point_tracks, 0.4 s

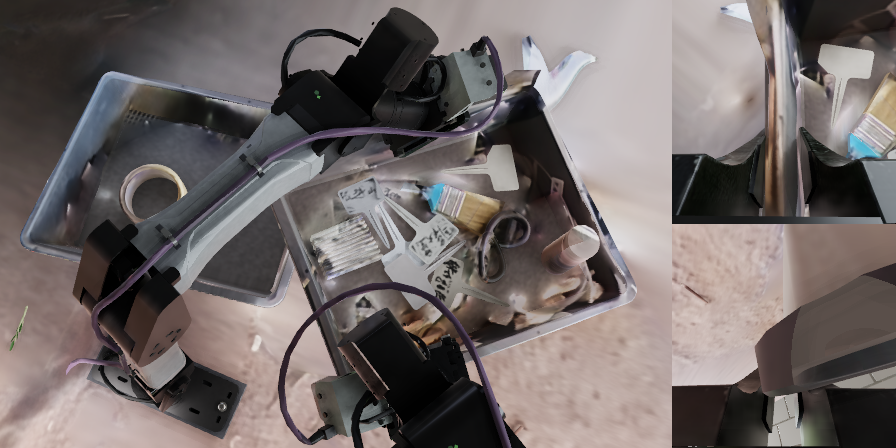R 121 152 818, 3 -5 100, -28 -96 -4, 15. L 116 -126 901, 68 -8 73, 29 94 -17, 28. Camera 1076, 0 -25 -97
0: (459.6, 389.0, 0.698)
1: (448.6, 374.5, 0.819)
2: (440.0, 344.8, 0.818)
10: (367.6, 119.4, 0.813)
11: (436.5, 139.7, 0.897)
12: (424.1, 103.8, 0.905)

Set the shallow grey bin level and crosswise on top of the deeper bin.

0: (438.3, 343.6, 0.697)
1: (422.6, 324.9, 0.817)
2: (412.8, 310.3, 0.815)
10: (275.4, 105.4, 0.790)
11: (347.0, 85.8, 0.873)
12: (337.5, 72.2, 0.874)
